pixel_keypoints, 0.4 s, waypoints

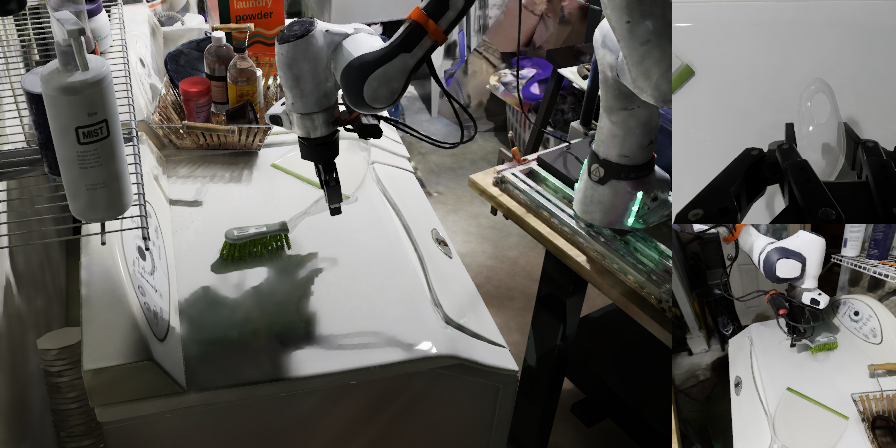R -5 -38 1433, 16 77 62, 21 58 -78, 39. Camera 920, 0 -80 -60

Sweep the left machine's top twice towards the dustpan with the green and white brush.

R481382520490441527500482511
